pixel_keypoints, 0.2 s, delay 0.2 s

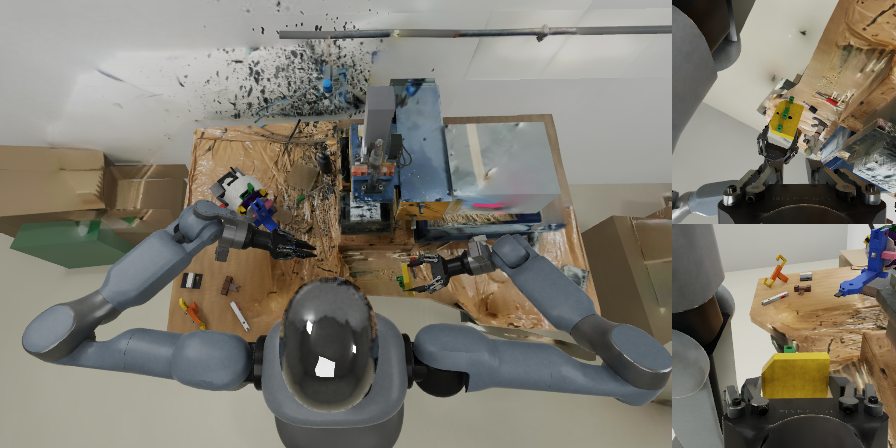R 212 162 1124, -83 30 47, -5 -88 47, 70. L -62 75 1022, 89 24 38, -13 -66 74, 24. Camera 1283, -1 -36 -93

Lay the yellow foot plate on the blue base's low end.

R605566500567597496564562492 L441529502481535505483556500
